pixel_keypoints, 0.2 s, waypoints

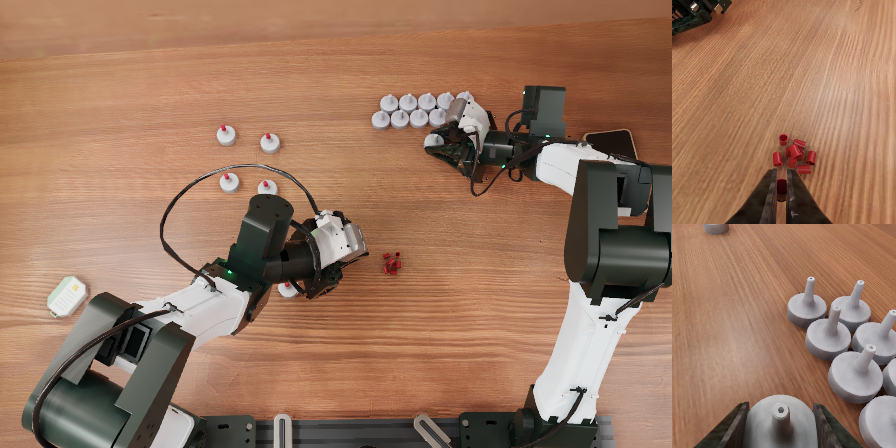R 168 -137 973, -82 -17 55, 37 -88 29, 32. L 35 44 862, 85 -7 53, 29 90 -34, 7. Camera 911, -3 -32 -95

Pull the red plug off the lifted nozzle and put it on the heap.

R661388518591392521598365518 L459587515527570524522553520
